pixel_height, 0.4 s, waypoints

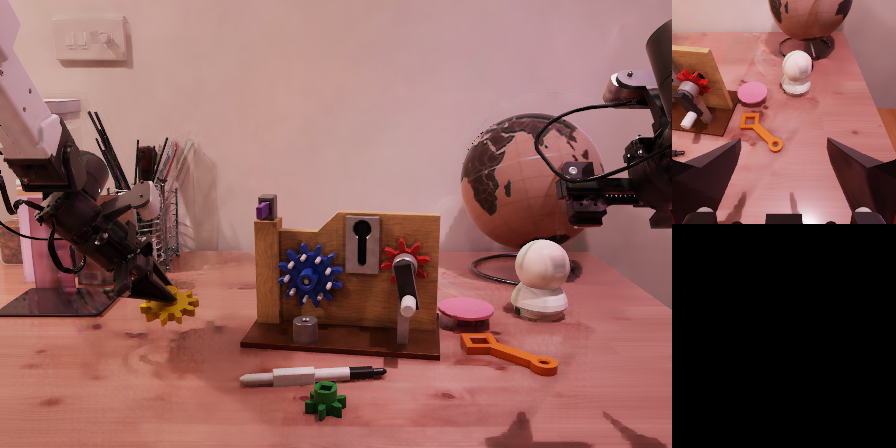R 275 137 579, -1 57 82, 100 1 0, 74. L -226 281 771, 58 74 34, -27 -21 94, 22. Camera 350, 0 23 97, 100 0 0

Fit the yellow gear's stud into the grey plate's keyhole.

R618221213500500500501 L226276111555517506478
